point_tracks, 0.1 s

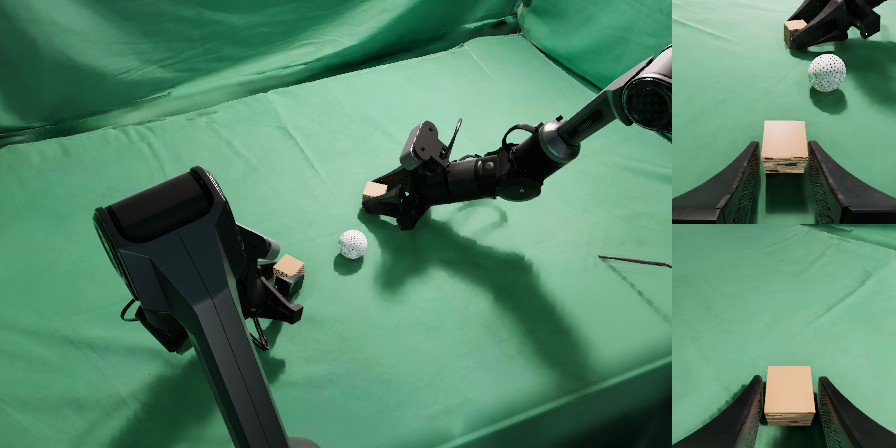R 61 -43 1123, -84 13 52, 31 -66 68, 40. L -71 70 1009, 50 -20 84, 83 38 -40, 36. Camera 784, 0 -71 -71
0: (450.3, 182.3, 1.060)
1: (370.7, 208.3, 1.102)
2: (381.8, 182.8, 1.143)
10: (227.6, 302.0, 0.908)
11: (300.0, 284.5, 0.998)
12: (266.6, 267.6, 1.021)

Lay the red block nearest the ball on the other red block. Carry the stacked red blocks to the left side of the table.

0: (450.0, 182.3, 1.060)
1: (374.2, 199.5, 1.116)
2: (377.9, 190.9, 1.130)
10: (229.2, 300.9, 0.910)
11: (290.6, 278.9, 1.007)
12: (278.8, 272.6, 1.015)
